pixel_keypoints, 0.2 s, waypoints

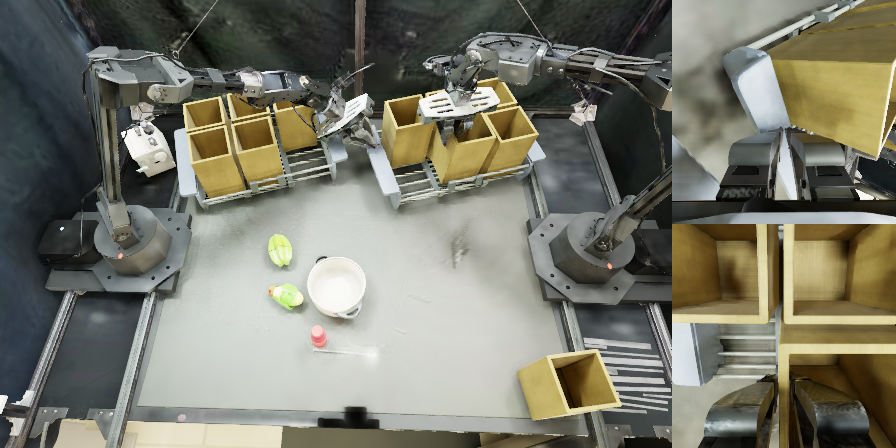R 234 -176 867, 0 48 88, 97 -21 11, 6. L 85 -184 947, 74 39 55, 66 -29 -69, 0. Camera 831, -3 -49 -87

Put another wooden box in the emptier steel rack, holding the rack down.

R624327527607390523615387522 L496348515537387514529394518
